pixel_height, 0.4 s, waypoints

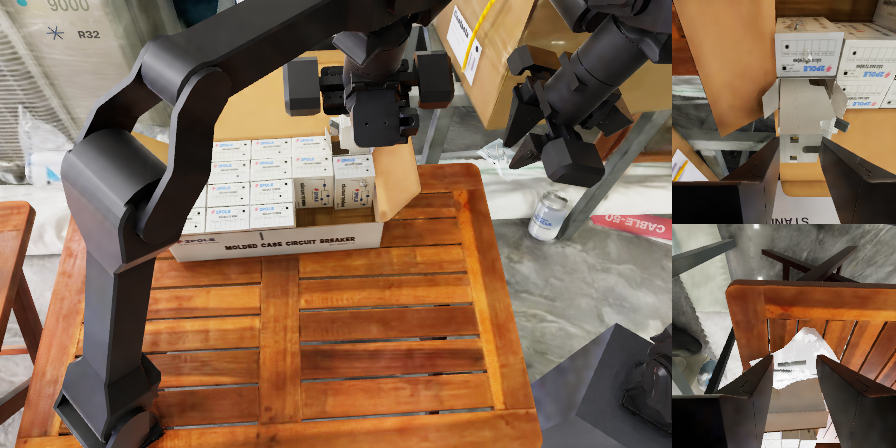R 225 508 406, -33 94 -2, 8 0 -100, 27. L 36 483 453, -3 94 33, -100 0 -8, 23. Camera 636, 1 86 51, 100 -1 0

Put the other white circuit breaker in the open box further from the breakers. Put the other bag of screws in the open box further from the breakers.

R513151129500500500495 L364123126500500500489
